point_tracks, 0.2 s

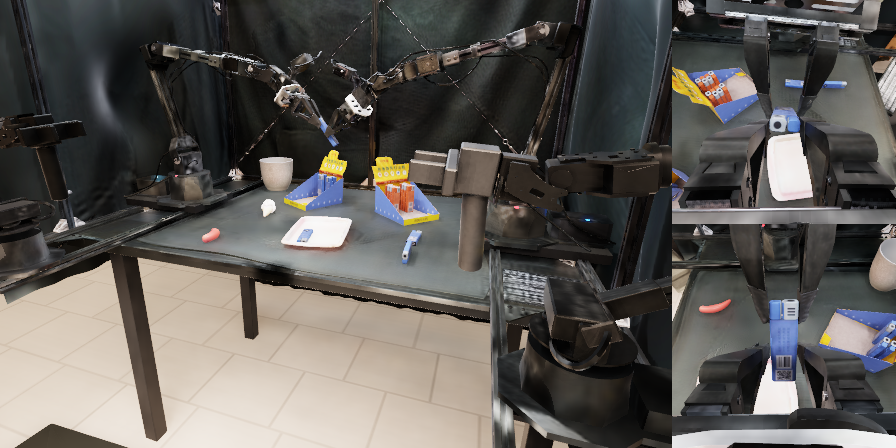R -13 -239 1026, -74 49 46, 35 -29 89, 24. L -43 -264 1031, 77 64 -8, -30 24 -92, 24. Camera 350, 0 -95 -32
0: (366.9, 103.1, 0.972)
1: (327.9, 132.8, 1.007)
2: (334.1, 131.5, 1.046)
10: (284.8, 95.1, 1.041)
11: (316.7, 123.0, 1.010)
12: (322.3, 122.9, 1.051)

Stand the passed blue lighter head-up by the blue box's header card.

0: (366.9, 103.1, 0.972)
1: (326.2, 133.2, 0.996)
2: (335.6, 131.2, 1.056)
10: (284.8, 95.1, 1.040)
11: (318.2, 123.0, 1.021)
12: (320.8, 122.9, 1.040)
